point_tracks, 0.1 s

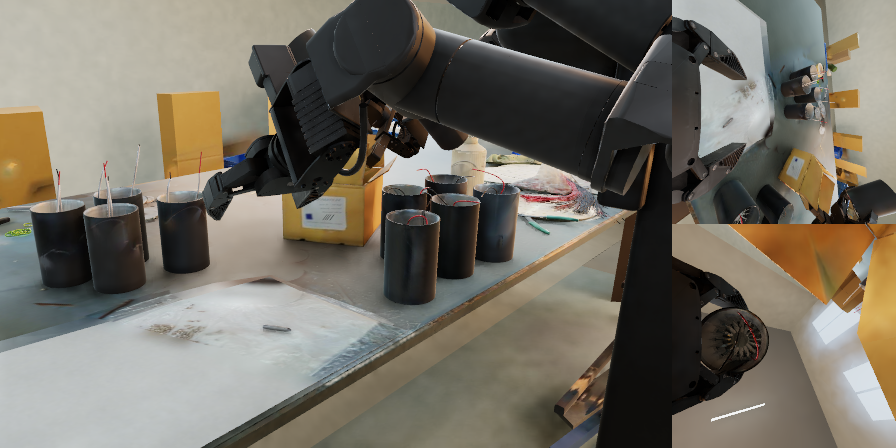R -32 -321 1182, -83 -49 -25, 46 -37 -81, 88. L -110 -18 733, -41 38 83, 86 -15 49, 108. Camera 415, 0 -95 -31
0: (366.8, 105.3, 1.212)
1: (310.6, 89.2, 1.225)
2: (332.6, 59.8, 1.138)
10: (282.5, 169.2, 0.633)
11: (296.3, 204.4, 0.764)
12: (206.7, 217.4, 0.702)

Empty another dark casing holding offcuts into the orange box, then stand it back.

0: (369.0, 103.1, 1.207)
1: (314.5, 88.9, 1.213)
2: (325.6, 67.1, 1.160)
